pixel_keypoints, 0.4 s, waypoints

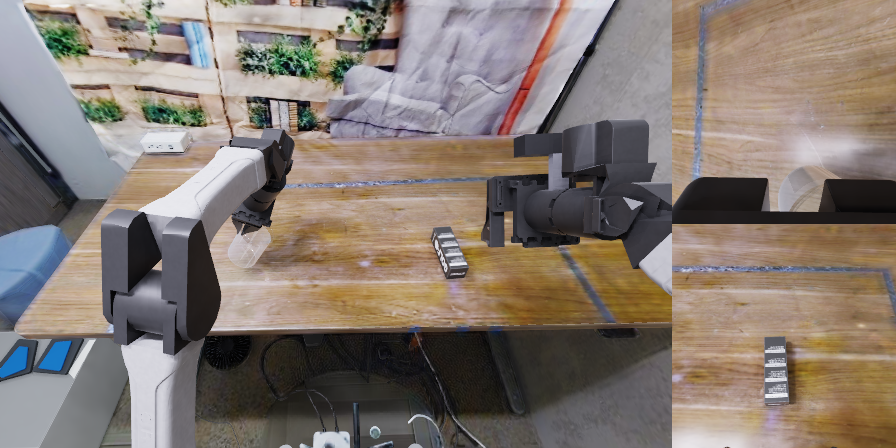R 284 20 519, -1 -6 100, 100 -4 0, 73. L -207 15 683, -45 29 84, 88 33 36, 5. Camera 624, -2 -69 -72

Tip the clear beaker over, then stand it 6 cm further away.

R723533500 L438487510409503480402497477
